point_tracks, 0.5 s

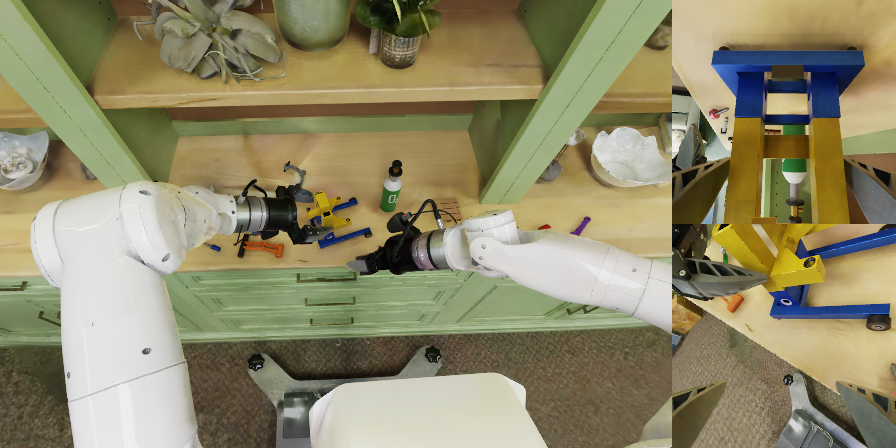R 64 85 812, -67 16 73, 70 -21 69, 87. L -29 -25 850, 82 -1 57, -34 -81 47, 79. Camera 809, 0 -50 -87
0: (408.7, 257.0, 0.724)
1: (348.6, 269.1, 0.775)
2: (379.5, 255.8, 0.848)
10: (276.4, 212.9, 0.782)
11: (316.9, 196.6, 0.873)
12: (330.7, 230.6, 0.827)

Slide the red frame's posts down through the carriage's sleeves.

10: (266.7, 212.6, 0.769)
11: (308.8, 196.4, 0.861)
12: (322.1, 230.6, 0.815)
